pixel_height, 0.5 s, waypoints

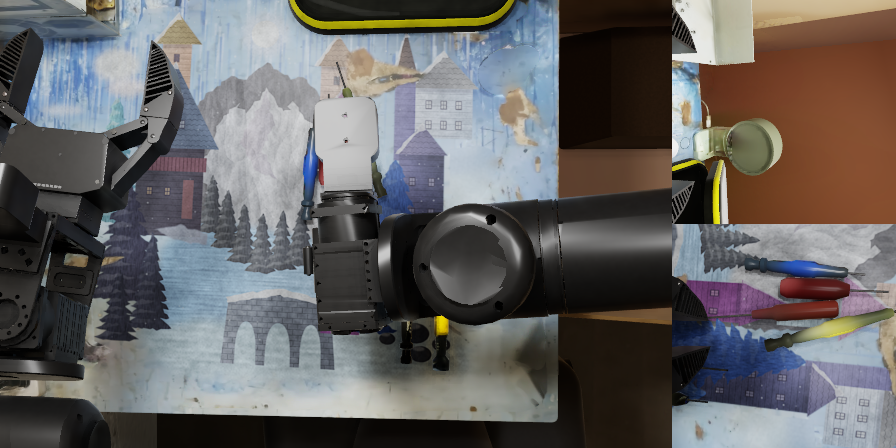R -40 808 -35, 0 100 -3, 100 0 7, 21. L -242 629 151, 12 26 96, 99 -1 -12, 94. Camera 853, -9 100 -1, 100 9 0

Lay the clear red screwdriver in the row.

R349198047503495500501
